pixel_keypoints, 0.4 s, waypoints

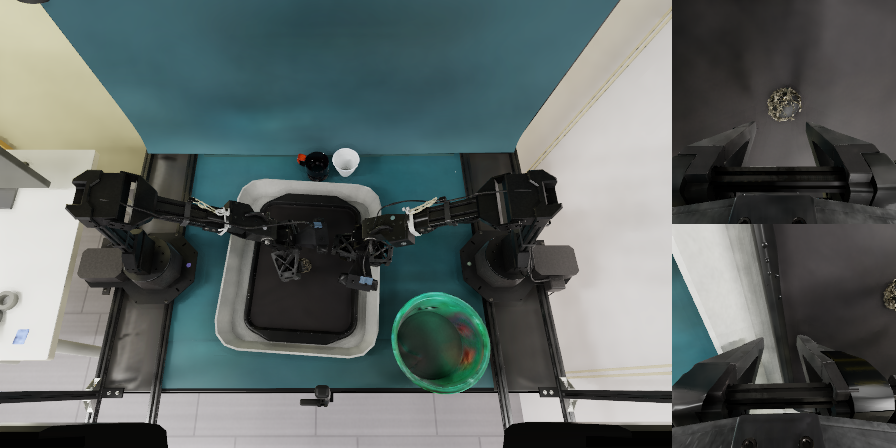R 60 96 1053, -9 39 92, -98 -21 -1, 30. L -105 94 1043, 22 39 89, 11 90 -42, 52. Camera 1065, 0 -39 -92

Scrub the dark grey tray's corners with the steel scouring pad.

R511524479509559474491537481 L429528484451564489440537486
